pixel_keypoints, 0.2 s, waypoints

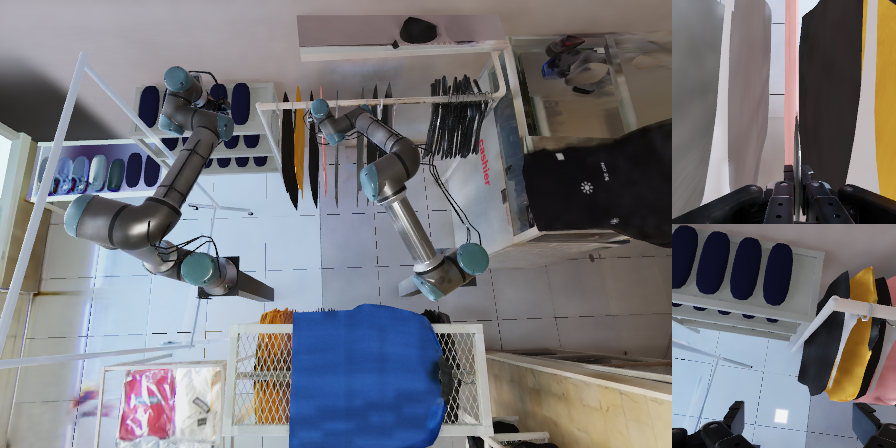R -459 -416 1389, 5 6 100, 98 -19 -4, 88. L -69 -497 1779, -1 -8 100, -100 5 -1, 7. Camera 1492, 0 -26 -96

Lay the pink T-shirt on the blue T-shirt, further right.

R368320500 L485338480484346481487346481
